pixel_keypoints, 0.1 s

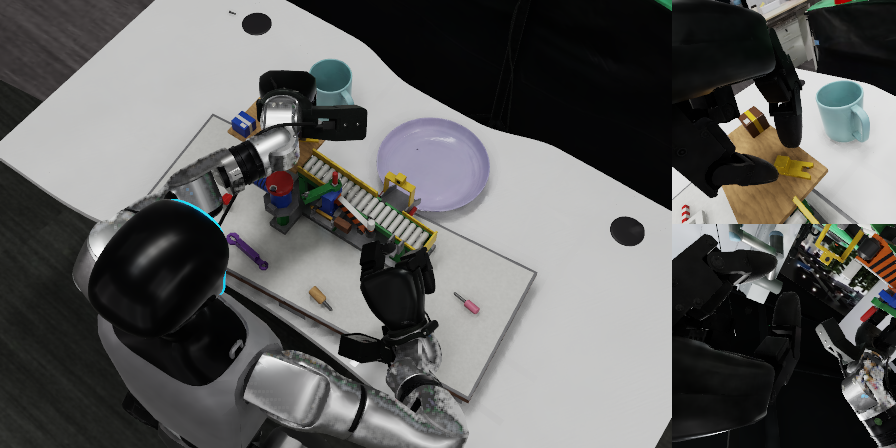R 90 45 1362, 25 -57 79, -70 -66 -26, 22, tips -9 69 131, -7 100 128, -48 45 62. L -53 -153 1507, -1 51 86, -29 82 -49, 22, tips 6 -74 130, 7 -99 129, -40 -46 63. Camera 1383, 0 -50 -86

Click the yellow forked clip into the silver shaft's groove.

R545625500572562501551530500t500500500i500500500 L463291505461380504469345506t500499500i500500500
